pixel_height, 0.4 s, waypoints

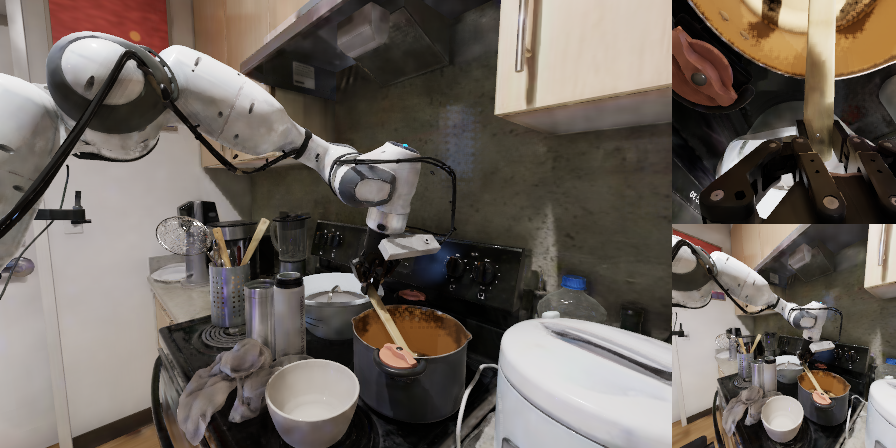R 83 244 714, -15 94 30, -89 1 -46, 26. Camera 409, 0 12 99, 100 0 0

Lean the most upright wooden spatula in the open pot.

R369287166500499501544
